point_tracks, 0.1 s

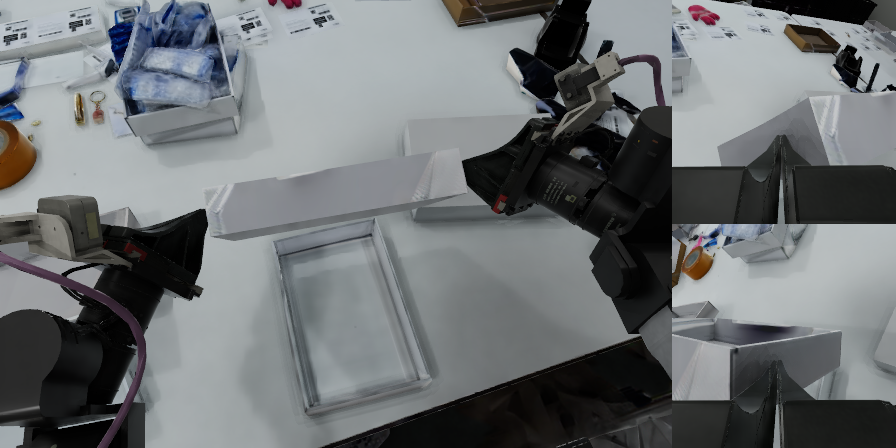R 152 -69 516, -64 -53 56, 72 -16 67, 0. L -151 -8 469, 28 -87 39, 88 8 -47, 0. Camera 703, 0 -48 -88
0: (554.3, 219.3, 0.449)
1: (458.1, 167.1, 0.509)
2: (466.9, 165.8, 0.523)
10: (147.3, 323.2, 0.421)
11: (204.2, 217.6, 0.464)
12: (190.8, 216.3, 0.473)

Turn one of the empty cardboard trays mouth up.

0: (542.4, 231.3, 0.459)
1: (441.4, 184.3, 0.507)
2: (448.5, 181.4, 0.522)
10: (172.2, 337.3, 0.441)
11: (235.4, 239.0, 0.479)
12: (223.0, 235.7, 0.490)
